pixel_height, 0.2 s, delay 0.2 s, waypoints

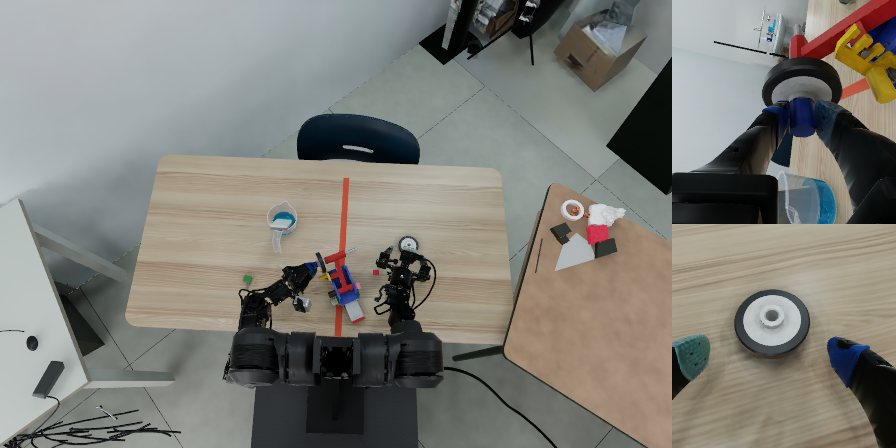R 212 1293 379, 27 51 82, 95 -1 -31, 86. L -76 1203 309, 79 8 61, 9 97 -25, 17. Camera 1324, -1 94 35, 100 1 0

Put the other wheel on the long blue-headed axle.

R407250024500499502501 L312268120500499500483
